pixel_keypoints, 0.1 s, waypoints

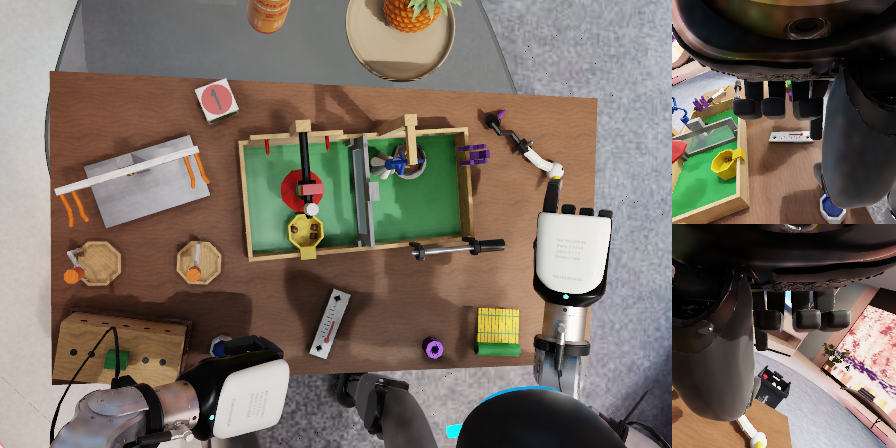R 294 -35 788, 30 -66 68, 11 74 67, 34, tips -30 -70 206, -28 -122 215, -11 -72 124, 12 -75 124, 33 -86 130. L -127 187 736, -11 -7 99, 98 19 12, 33, tips 3 78 200, 4 128 208, 10 76 122, 32 81 120, 54 87 122. Camera 1016, 18 4 -98

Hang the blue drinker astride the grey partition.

R701533491710420494704463491r500500500 L401772513425729512379715507t500501500i500499500
